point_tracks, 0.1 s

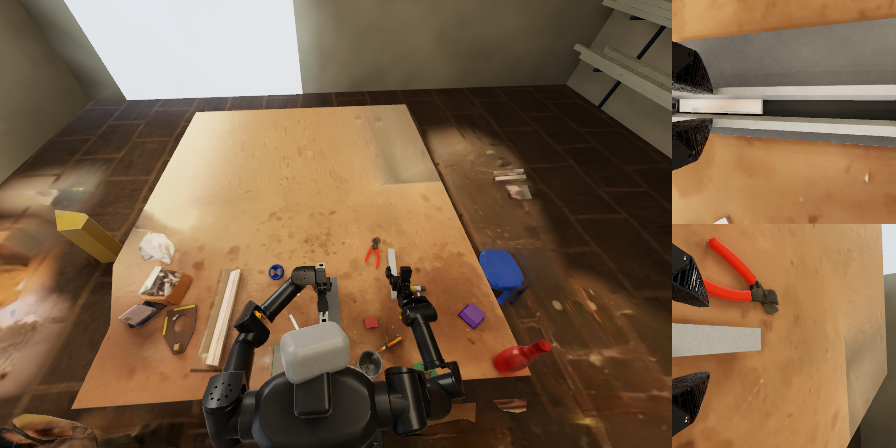R 313 228 1359, 4 -41 91, 100 3 -3, 57. L -66 342 1331, -1 44 90, -100 8 -4, 20. Camera 1307, -1 -63 -78
0: (399.7, 281.4, 1.250)
1: (388.2, 267.1, 1.361)
2: (403.0, 267.7, 1.358)
10: (322.2, 285.3, 1.223)
11: (319.3, 290.9, 1.330)
12: (327.1, 290.2, 1.332)

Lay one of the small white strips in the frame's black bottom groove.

0: (399.7, 281.4, 1.250)
1: (388.1, 267.1, 1.361)
2: (403.1, 267.7, 1.358)
10: (322.1, 284.9, 1.214)
11: (319.0, 290.6, 1.321)
12: (326.9, 289.9, 1.323)
